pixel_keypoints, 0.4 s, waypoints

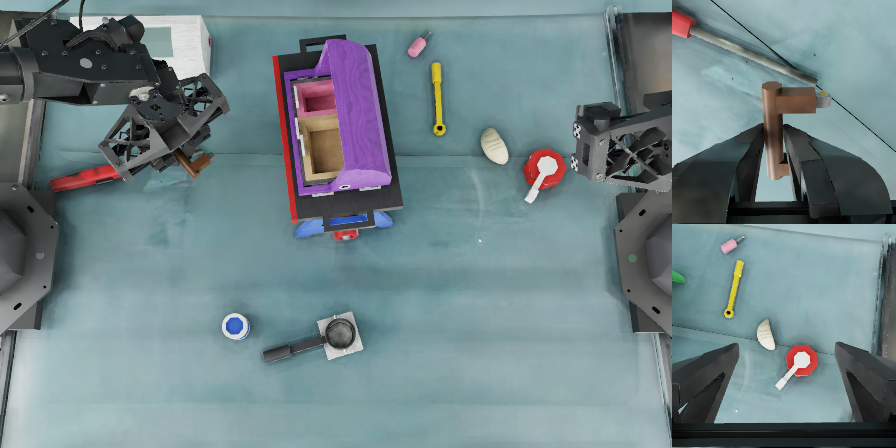R 272 -111 562, -12 -49 86, 99 -16 5, 65. L -205 -93 762, -6 24 97, 77 -61 20, 11. Camera 783, 0 -26 -97

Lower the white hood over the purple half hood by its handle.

R859400500737337500826316500 L291276529322336523315354524
